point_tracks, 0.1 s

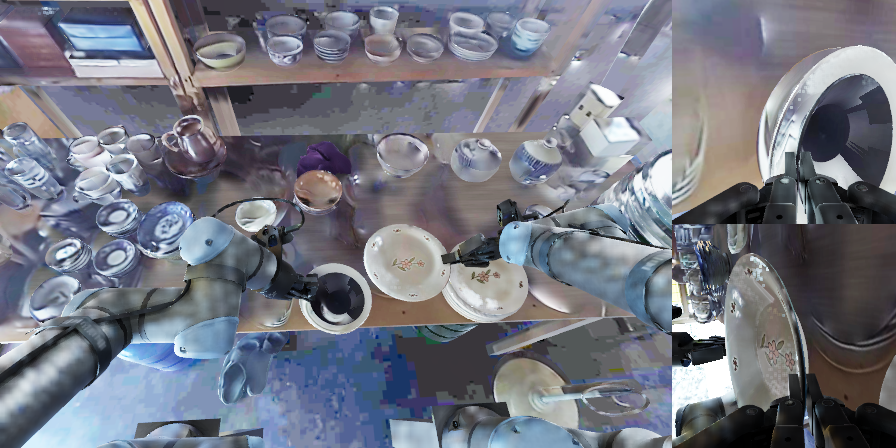R 254 81 702, -90 27 33, 43 48 77, 6. L -60 162 695, 45 45 77, 89 -27 -36, 5. Camera 753, 3 -53 -85
0: (504.7, 246.5, 0.662)
1: (446.7, 257.4, 0.692)
2: (448.5, 261.8, 0.712)
10: (278.0, 279.5, 0.602)
11: (314.3, 294.9, 0.690)
12: (304.8, 297.0, 0.699)

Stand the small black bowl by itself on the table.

0: (504.7, 246.6, 0.662)
1: (446.9, 258.0, 0.694)
2: (448.2, 261.5, 0.710)
10: (278.0, 279.3, 0.602)
11: (313.4, 295.3, 0.691)
12: (305.7, 297.1, 0.698)
